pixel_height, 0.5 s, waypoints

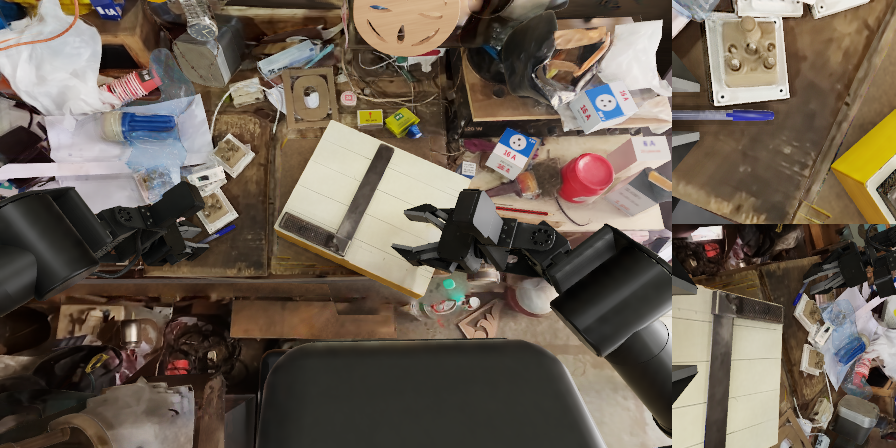R 114 646 173, -75 59 30, 37 0 93, 53. L -269 771 190, 33 93 18, 48 0 -88, 31. Camera 792, 0 96 28, 100 0 0

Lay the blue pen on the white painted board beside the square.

R428236141501499502501 L196242017500499500469
